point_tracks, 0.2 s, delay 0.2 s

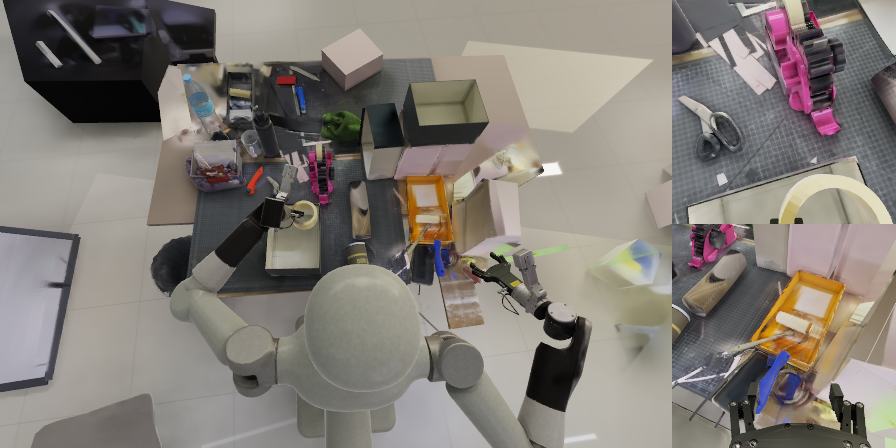R 467 119 965, -34 -50 80, 91 -40 14, 69. L -162 -46 1147, 10 -7 99, 97 21 -8, 15. Camera 1199, 1 -37 -93
0: (514.7, 286.7, 0.869)
1: (472.0, 267.6, 0.958)
2: (495.8, 255.7, 0.971)
10: (284.3, 212.7, 1.027)
11: (297.3, 212.7, 1.145)
12: (288.4, 210.8, 1.148)

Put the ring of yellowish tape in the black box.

10: (286.2, 218.4, 1.072)
11: (296.3, 217.7, 1.191)
12: (291.3, 216.6, 1.192)
